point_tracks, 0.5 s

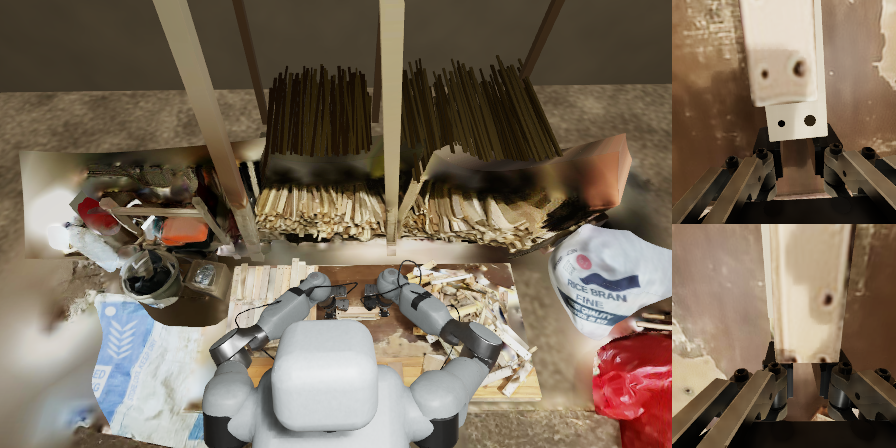R 185 364 1563, 3 53 85, 1 -85 53, 16. L -4 374 1572, 18 53 83, -2 84 -54, 17. Camera 1542, -3 -54 -84
0: (384.0, 303.4, 1.461)
1: (381.9, 318.2, 1.554)
2: (381.5, 309.5, 1.573)
10: (329.3, 305.2, 1.473)
11: (334.8, 320.2, 1.562)
12: (335.1, 311.3, 1.582)

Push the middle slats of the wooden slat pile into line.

0: (379.6, 304.0, 1.461)
1: (378.5, 318.8, 1.553)
2: (378.1, 310.3, 1.572)
10: (333.2, 305.1, 1.473)
11: (338.6, 320.1, 1.562)
12: (338.7, 311.4, 1.582)
